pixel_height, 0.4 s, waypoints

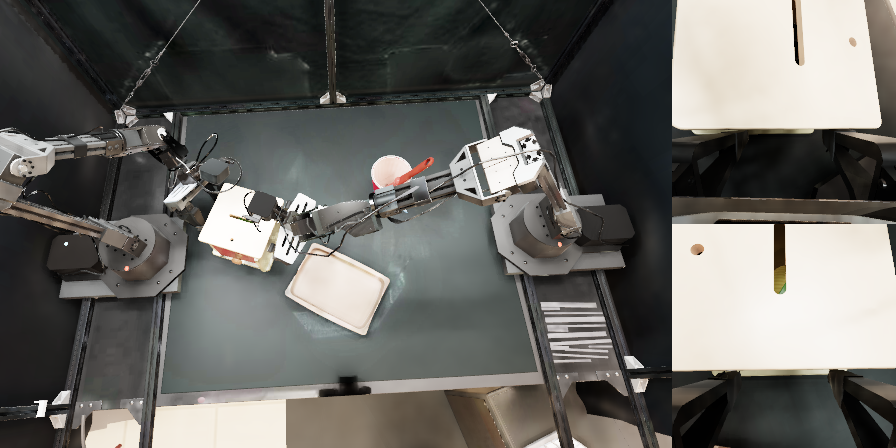R -148 859 316, -53 83 19, 32 -1 95, 67. L -303 862 358, 40 77 -50, -31 -40 -86, 66. Camera 926, -2 93 37, 100 2 0

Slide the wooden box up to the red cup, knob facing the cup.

R276226067501502501500 L219216070500497498501
